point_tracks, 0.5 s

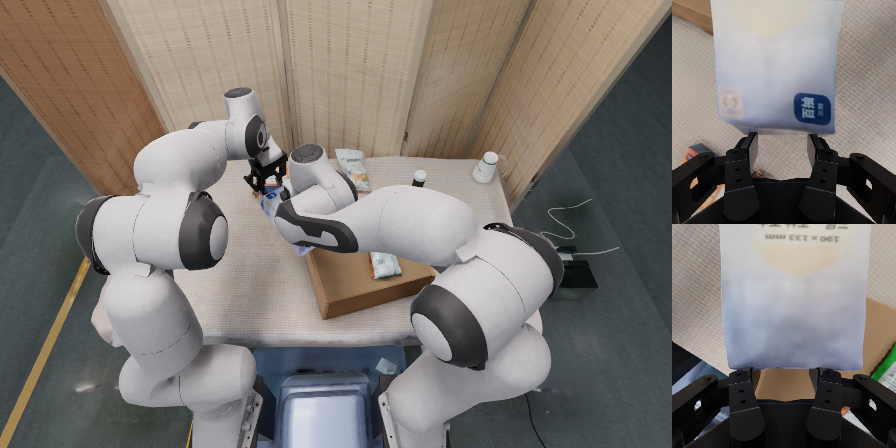R -59 37 1041, 0 57 82, 79 -51 34, 45. L -198 -110 1143, 12 63 76, -78 54 -33, 45. Camera 1125, 2 -55 -83
0: (312.7, 212.0, 0.942)
1: (305.6, 243.3, 1.030)
2: (324.3, 231.3, 1.052)
10: (261.4, 158.5, 1.051)
11: (263.2, 193.8, 1.132)
12: (280.7, 183.1, 1.154)

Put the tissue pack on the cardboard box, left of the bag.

0: (325.9, 229.5, 0.910)
1: (314.1, 255.1, 1.006)
2: (336.5, 247.9, 1.020)
10: (296.7, 163.1, 1.033)
11: (291.4, 198.4, 1.112)
12: (311.9, 192.6, 1.125)
